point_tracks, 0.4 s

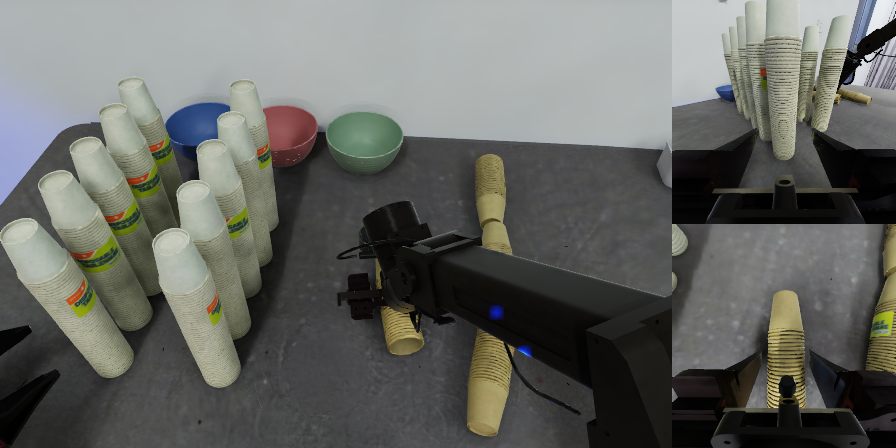R 88 110 688, 0 26 97, 100 -8 2, 66. L -352 154 547, 70 -44 56, 71 51 -48, 76. Camera 607, 0 -68 -73
0: (408.0, 288.8, 0.572)
1: (366.8, 301.4, 0.687)
2: (424.8, 296.4, 0.689)
10: (-90.6, 426.3, 0.479)
11: (51.3, 384.0, 0.524)
12: (18.5, 330.8, 0.570)

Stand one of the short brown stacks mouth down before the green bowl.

0: (403.1, 260.0, 0.600)
1: (366.9, 299.2, 0.701)
2: (424.0, 294.0, 0.703)
10: (-90.7, 426.0, 0.479)
11: (51.2, 383.8, 0.524)
12: (18.4, 330.5, 0.570)
